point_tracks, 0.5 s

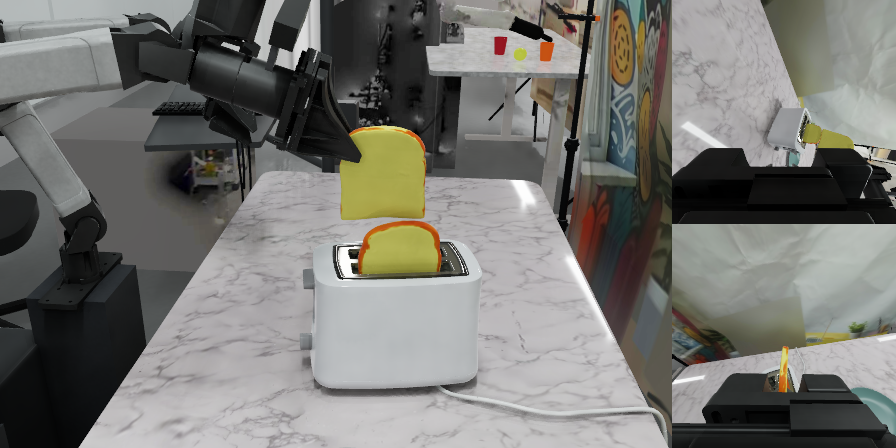R 18 -84 775, 95 30 10, -11 61 -78, 8. L -144 -147 1074, 78 62 -11, 36 -58 -73, 30. Camera 561, 0 -92 -40
0: (252.6, 119.8, 0.763)
1: (352.3, 146.2, 0.786)
2: (350.1, 158.9, 0.764)
10: (191.3, 89.3, 1.087)
11: (251.2, 122.9, 1.056)
12: (243.1, 143.8, 1.092)

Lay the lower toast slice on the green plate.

0: (229.7, 144.5, 0.700)
1: (341.6, 163.8, 0.712)
2: (338.2, 179.7, 0.703)
10: (191.2, 89.3, 1.087)
11: (251.1, 122.9, 1.056)
12: (242.9, 144.0, 1.092)
